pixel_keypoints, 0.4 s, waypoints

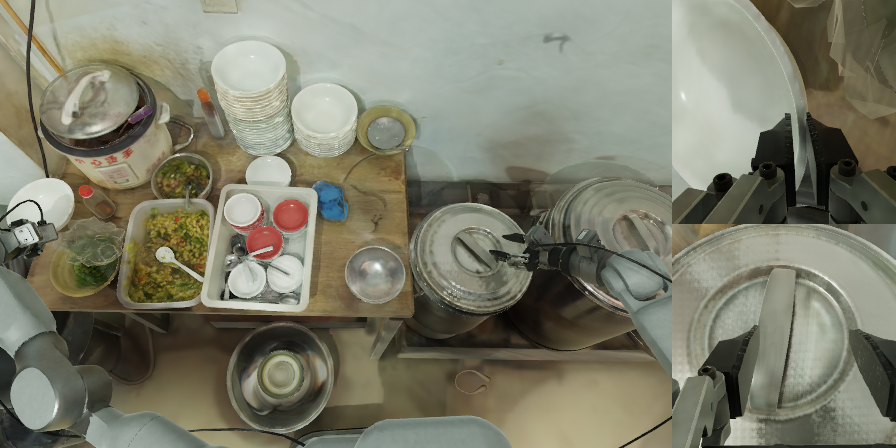R 400 51 1071, -52 -14 84, 68 -67 31, 54. L -740 23 1115, -20 -11 97, 32 93 17, 7. Camera 1095, 0 -42 -91

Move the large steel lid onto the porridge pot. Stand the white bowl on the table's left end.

R700549506647553503664518506 L194528515217523513214513514
